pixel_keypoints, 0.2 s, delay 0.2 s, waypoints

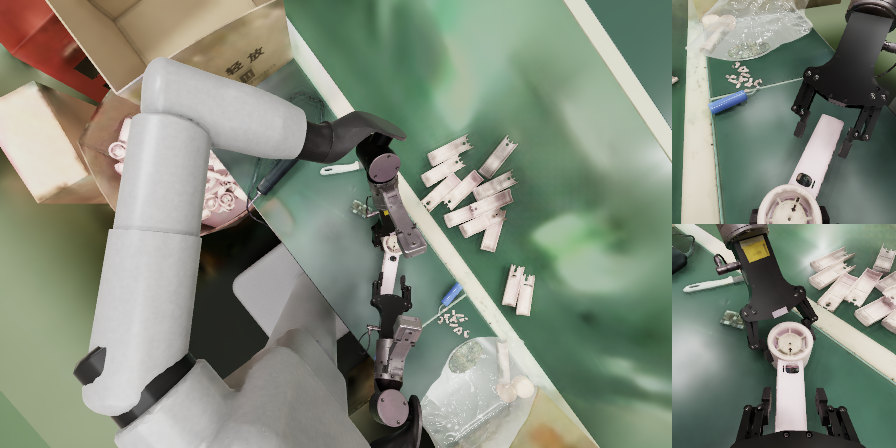R 131 134 702, 13 -85 52, 99 17 2, 45. L 141 40 730, 25 65 72, -93 36 1, 60. Camera 762, 1 7 -100

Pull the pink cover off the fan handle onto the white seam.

R551655523542576521566582521 L551474500550528500565519500
